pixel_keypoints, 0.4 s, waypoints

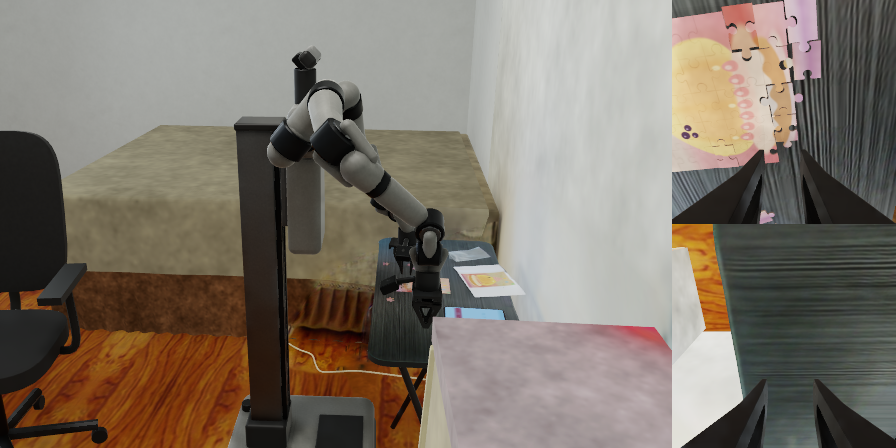R 213 230 1530, 1 94 35, 11 -35 93, 28. L 210 139 1926, 0 94 34, -97 -8 22, 22. Base. Camera 822, 0 -94 -34

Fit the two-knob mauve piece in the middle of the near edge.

R591576500589650502589638498 L583496539577548542586552537
